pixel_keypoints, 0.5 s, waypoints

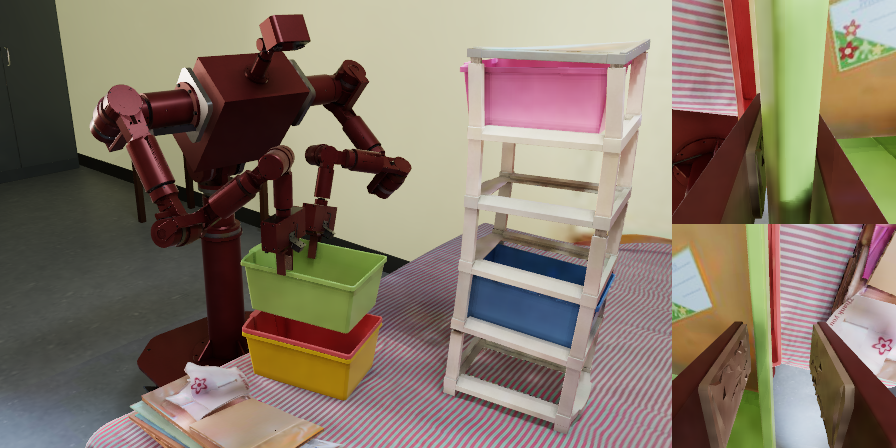R -128 109 1552, 0 94 34, -44 31 -85, 26. L -65 85 1767, -15 99 4, -41 -2 -91, 8. Camera 1000, 0 -94 -34

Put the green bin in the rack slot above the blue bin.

R443467475449532474441540478 L484466494476528496479529491
